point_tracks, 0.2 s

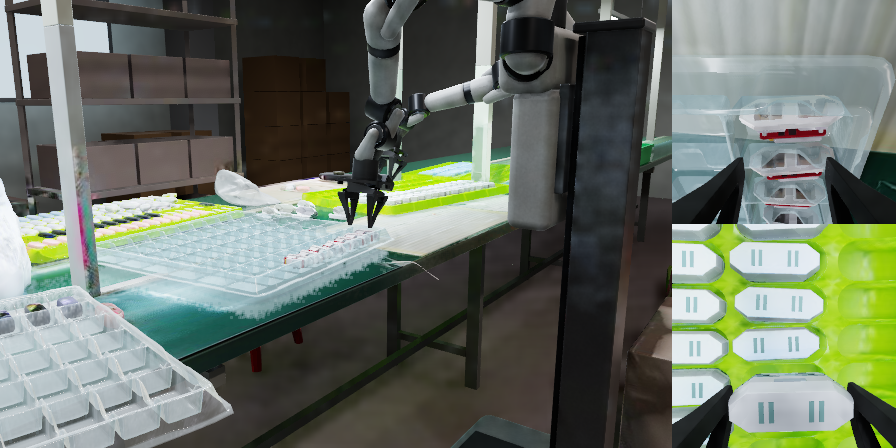R 146 -145 1840, -25 97 -4, -66 -14 73, 65. L 54 -6 1298, -9 99 7, 84 11 -52, 47. Camera 304, -1 -98 -20
0: (392.6, 140.1, 1.845)
1: (393.0, 178.5, 1.809)
2: (373.3, 176.1, 1.871)
10: (365.7, 166.6, 1.291)
11: (374.0, 223.1, 1.281)
12: (347.3, 219.7, 1.316)

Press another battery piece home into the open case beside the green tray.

0: (393.8, 143.9, 1.847)
1: (393.6, 182.3, 1.813)
2: (375.2, 179.9, 1.872)
10: (366.2, 171.0, 1.291)
11: (375.8, 227.5, 1.281)
12: (348.4, 224.3, 1.317)
